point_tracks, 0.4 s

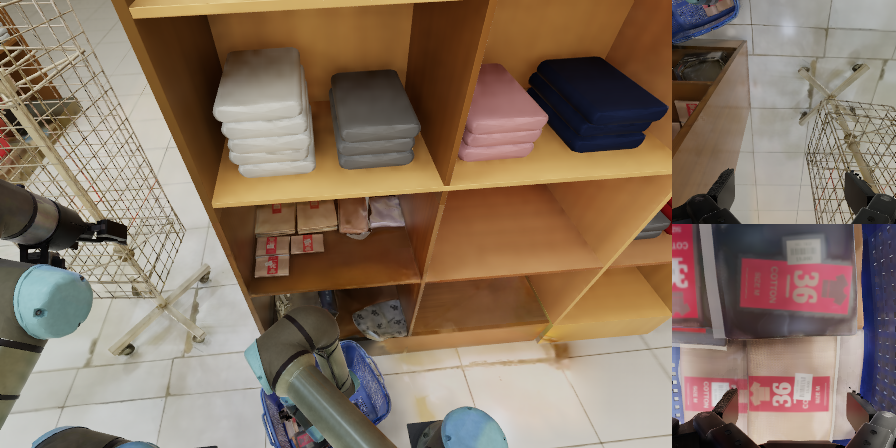R -136 721 1348, 1 63 78, -90 34 -26, 88. L -467 36 704, -5 24 97, -99 10 -7, 88. Camera 951, -3 -66 -75
0: (297.3, 405.6, 1.255)
1: (313.3, 406.3, 1.362)
2: (287.0, 419.7, 1.334)
10: (58.1, 228.2, 0.587)
11: (72.9, 245.0, 0.700)
12: (129.2, 239.3, 0.708)

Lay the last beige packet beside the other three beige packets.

0: (298.0, 406.9, 1.266)
1: (313.8, 407.4, 1.373)
2: (287.9, 420.8, 1.345)
